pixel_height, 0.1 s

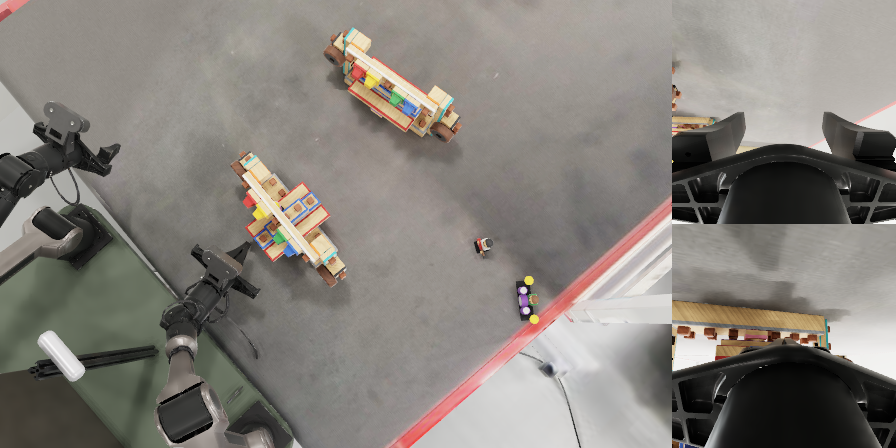R -193 1426 149, 46 53 71, -84 0 55, 0. L -474 1284 354, 32 79 52, -85 0 53, 84. Camera 1498, 0 99 14, 100 0 0

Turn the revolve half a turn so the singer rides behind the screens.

R244249075501498500500 L096138214500500500499
